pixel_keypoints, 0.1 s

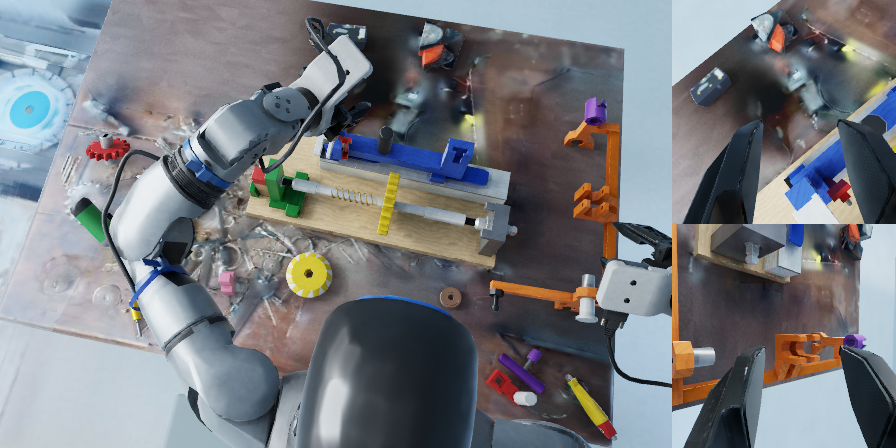R 319 25 714, -35 -42 84, 12 -91 -41, 42. L 21 -161 766, 54 -34 77, 63 77 -10, 41. Camera 859, 0 -31 -95

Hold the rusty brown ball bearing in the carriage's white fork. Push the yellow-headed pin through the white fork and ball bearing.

R846613498756573500763506503 L443321502517302500482242490
